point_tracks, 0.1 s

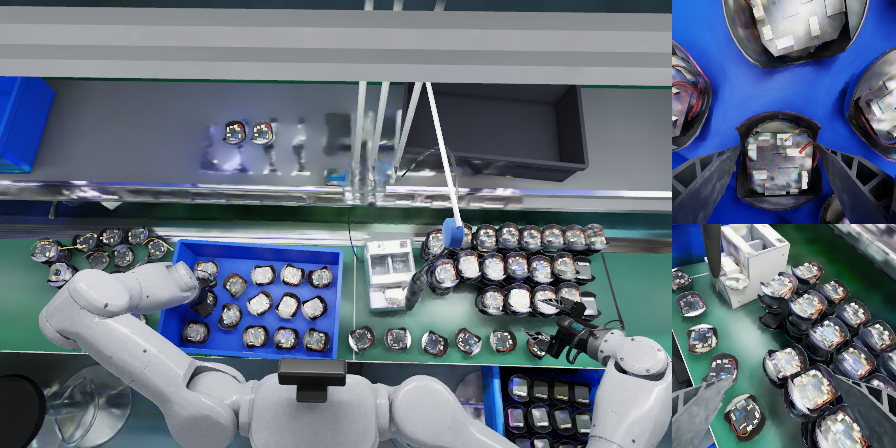R 498 231 985, -45 -19 87, 56 -82 11, 82. L -411 243 1228, 1 35 94, 57 77 -29, 65. Camera 1254, -1 -35 -94
0: (581.8, 337.1, 0.880)
1: (523.9, 333.3, 0.979)
2: (544.4, 299.0, 0.991)
10: (191.1, 294.7, 1.116)
11: (211.2, 313.1, 1.216)
12: (198.4, 290.5, 1.241)

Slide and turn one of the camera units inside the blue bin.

0: (583.4, 338.1, 0.884)
1: (527.3, 338.6, 0.985)
2: (543.7, 302.1, 0.997)
10: (191.5, 294.7, 1.116)
11: (208.8, 311.9, 1.217)
12: (201.5, 291.6, 1.240)
